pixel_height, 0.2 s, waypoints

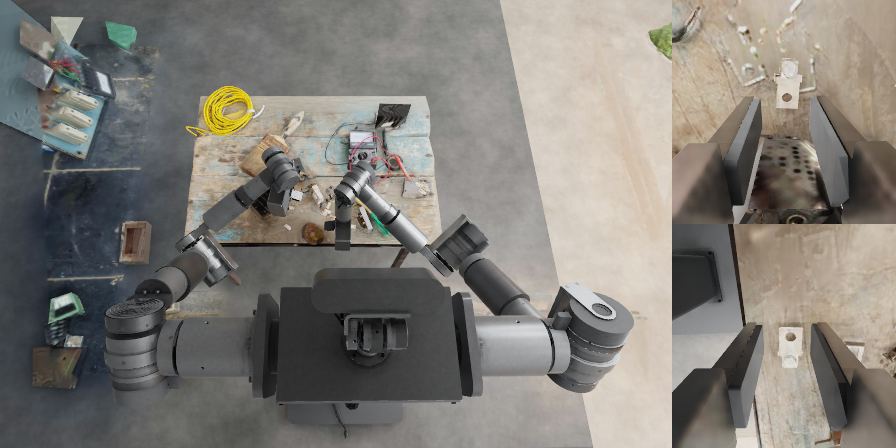R 33 1176 406, 1 100 0, 3 0 100, 22. L -144 1173 510, 2 100 0, -19 0 -98, 22. Camera 1203, 1 94 35, 100 -1 0

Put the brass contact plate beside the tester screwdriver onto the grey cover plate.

R343234024499501501499 L287203030500500500499
